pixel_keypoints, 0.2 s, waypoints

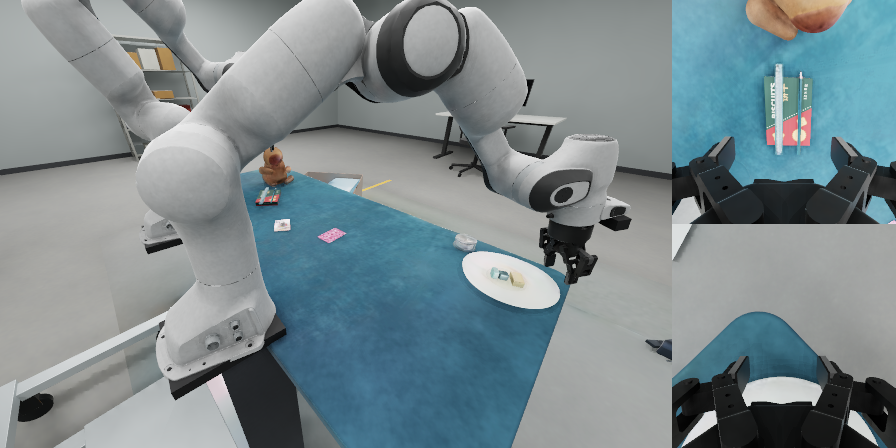R 560 116 632, 23 85 47, 0 48 -88, 60. L -311 -303 1036, 0 88 48, 100 -4 7, 85. Camera 450, 0 -87 -49

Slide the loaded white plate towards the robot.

R733519517712560520738595512 L420344500439390500410391499
